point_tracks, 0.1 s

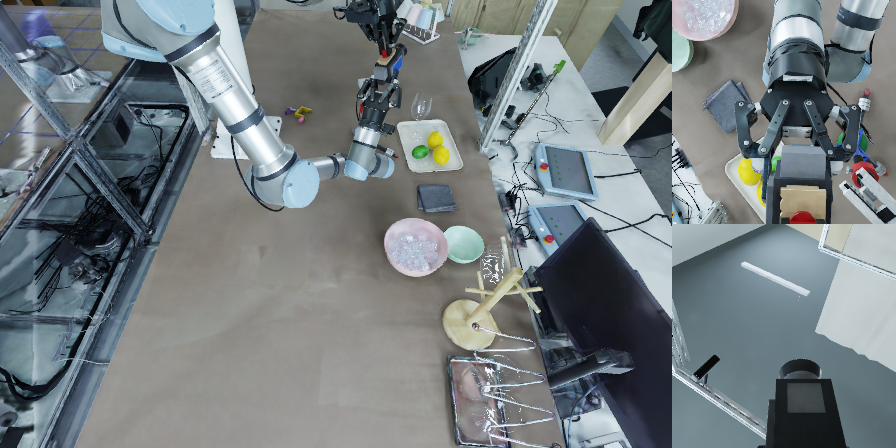R 152 -447 1016, 30 -93 -21, -82 -36 44, 51. L 137 -484 965, 24 49 84, -84 -33 44, 20. Camera 1009, 0 -58 -82
0: (374.8, 112.5, 1.042)
1: (398.8, 73.6, 1.001)
2: (377.3, 69.5, 1.032)
10: (379.6, 5.9, 0.865)
11: (379.1, 49.1, 0.974)
12: (391.9, 50.7, 0.956)

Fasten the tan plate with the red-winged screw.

0: (374.7, 112.4, 1.042)
1: (392.5, 72.4, 1.010)
2: (383.2, 70.6, 1.023)
10: (379.3, 7.8, 0.867)
11: (383.3, 49.9, 0.973)
12: (387.1, 53.0, 0.962)
